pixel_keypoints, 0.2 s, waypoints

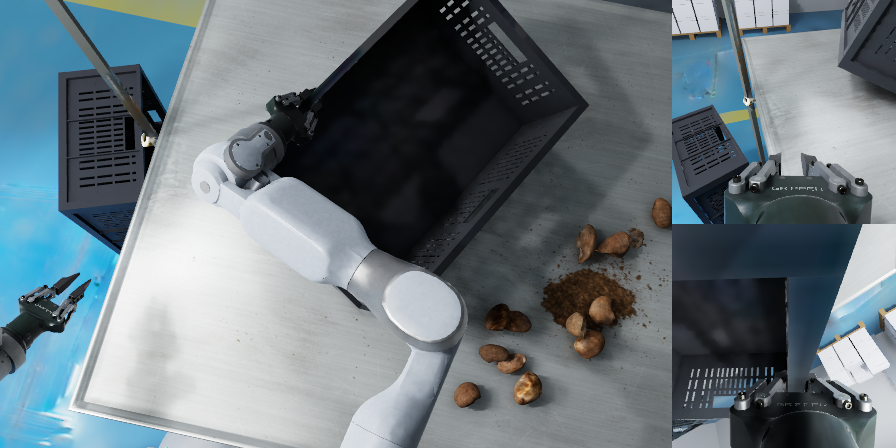R -35 -231 1144, 42 -55 72, -67 -72 -17, 17. L -478 104 1195, 37 -53 77, 88 46 -11, 24. Camera 1350, 0 -28 -96

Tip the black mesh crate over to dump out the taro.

R449355531487323526480310531 L201644500258592500237573500
